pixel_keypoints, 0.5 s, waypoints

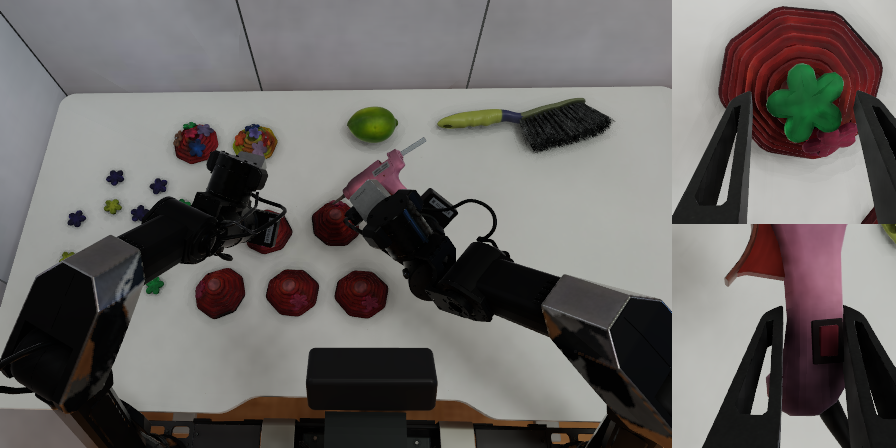R 106 -31 794, -2 -50 87, 63 -68 -37, 24. L -126 -6 876, 18 -7 98, 96 23 -16, 42. Camera 846, -5 -42 -91

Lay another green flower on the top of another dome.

R585534500567476495576462506 L310469537362466535325460531
